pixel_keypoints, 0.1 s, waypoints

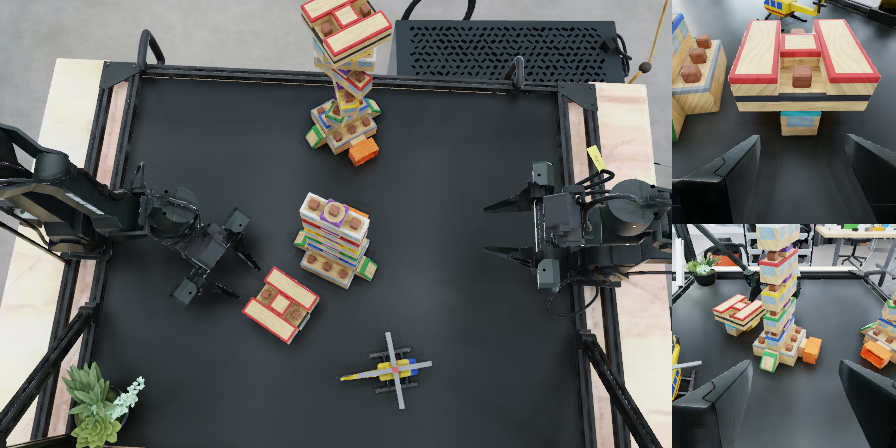R 235 8 789, -94 4 34, 6 -96 29, 57. L -164 100 935, 74 60 30, -55 80 -23, 56. Camera 959, 0 -28 -96

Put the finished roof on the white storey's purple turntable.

R742505498656547499654470501 L353523499395611499421554500
